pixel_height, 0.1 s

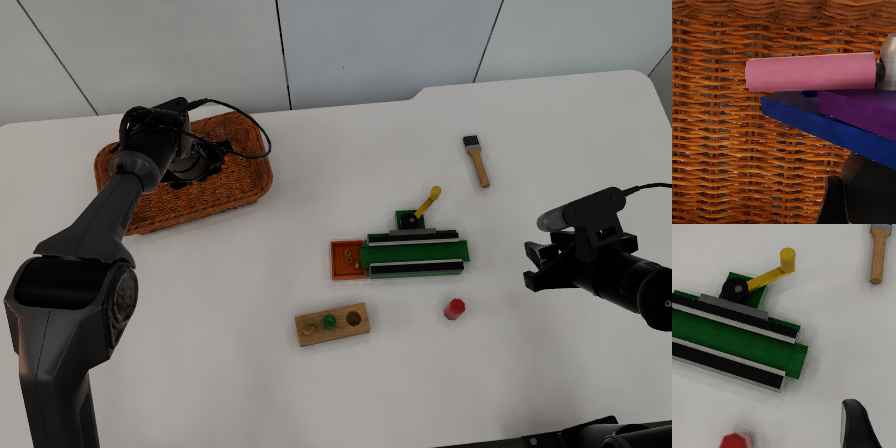R 281 639 234, -23 79 57, 93 0 37, 33. L -237 779 417, -5 97 25, 92 -6 40, 34. Camera 846, 0 92 38, 100 0 0

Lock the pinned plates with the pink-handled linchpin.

R545245207500500500501 L206186037491499501466
